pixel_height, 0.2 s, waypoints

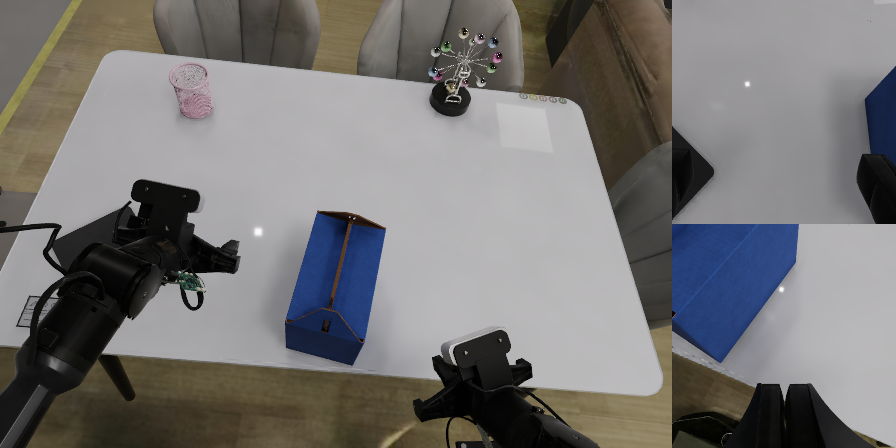R 210 627 151, -23 75 62, 94 0 34, 0. L -150 583 309, 13 76 64, 97 2 -22, 89. Camera 814, 8 86 51, 100 -9 0

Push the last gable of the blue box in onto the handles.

R465345190499509500500 L164254206496485497501
